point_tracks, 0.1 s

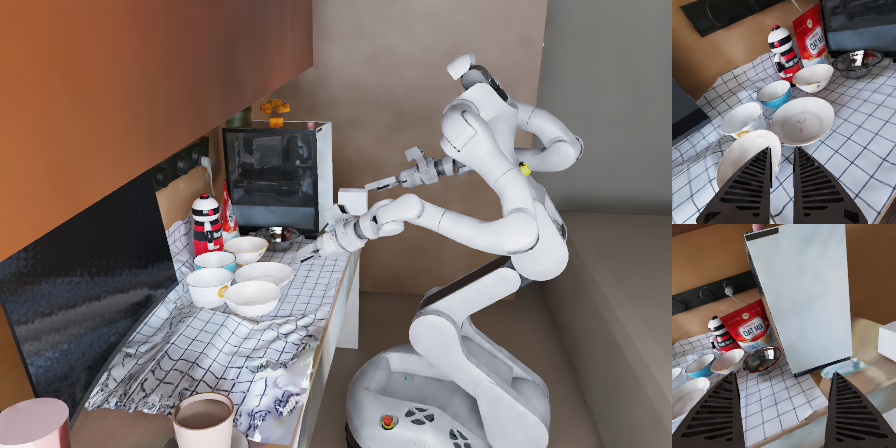R 136 -131 2172, -89 26 38, 38 -4 92, 119. L -106 102 1758, -71 36 60, 66 8 74, 29. Base. Camera 850, 0 -94 -34
0: (405.0, 178.0, 2.127)
1: (367.3, 187.2, 2.108)
2: (380.0, 188.0, 2.236)
10: (328.9, 245.1, 1.687)
11: (305.6, 259.6, 1.777)
12: (293.6, 258.9, 1.740)
base: (0.000, 0.000, 0.000)

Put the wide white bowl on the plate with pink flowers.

10: (319.1, 252.5, 1.698)
11: (299.5, 269.7, 1.789)
12: (286.1, 267.2, 1.756)
